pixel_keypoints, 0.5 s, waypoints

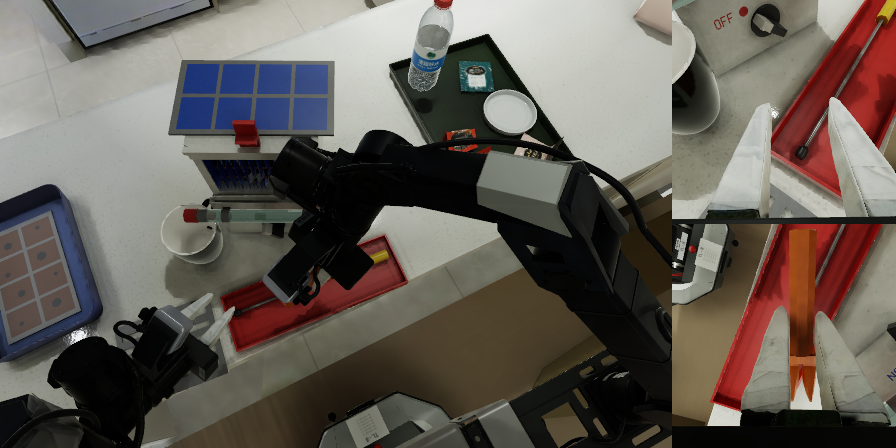R -35 78 610, -34 55 76, -72 -67 17, 14. L -174 123 609, 51 -57 64, 83 53 -18, 32. Camera 717, 0 -38 -93

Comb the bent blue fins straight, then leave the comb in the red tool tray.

R506507482481583485471569479 L348745438429656444403624440
